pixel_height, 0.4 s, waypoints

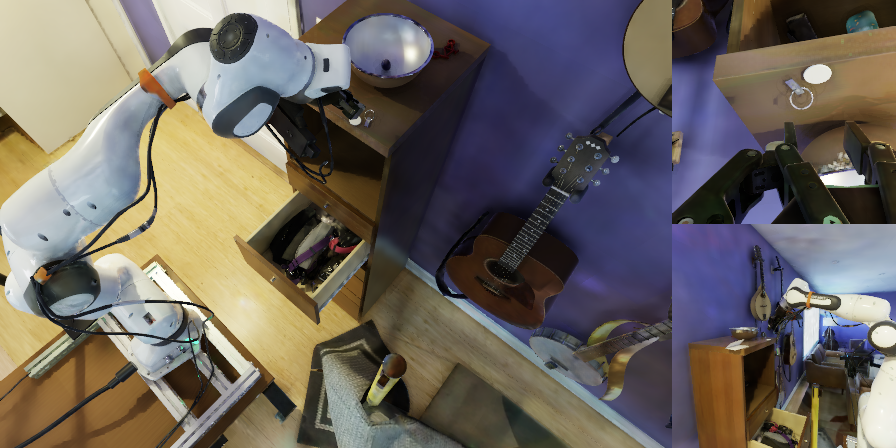R 32 648 602, 49 77 41, -63 -2 78, 39. Camera 1327, 0 89 45, 100 0 0

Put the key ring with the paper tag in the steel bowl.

R372113611496502501499
